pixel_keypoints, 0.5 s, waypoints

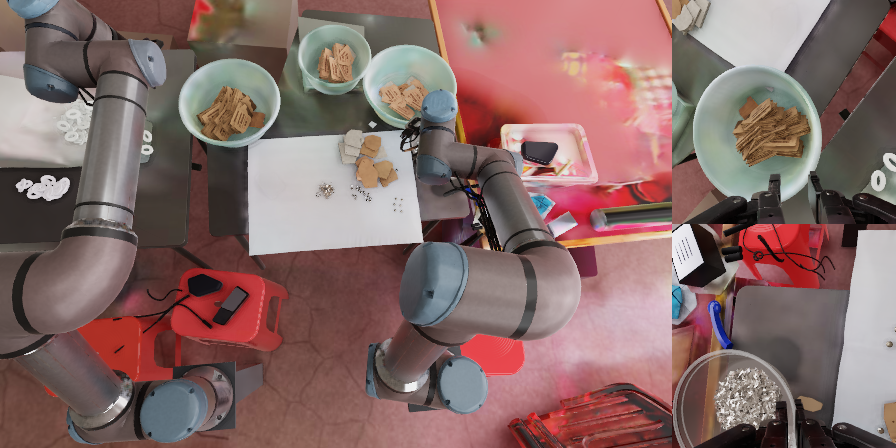R 289 -175 1114, 22 25 94, -95 26 15, 8. L -441 -352 928, 19 7 98, -74 67 9, 25. Camera 1108, 4 -30 -95

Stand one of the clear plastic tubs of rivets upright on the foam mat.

R599381495600408496594411495 L282247500313294500326274500
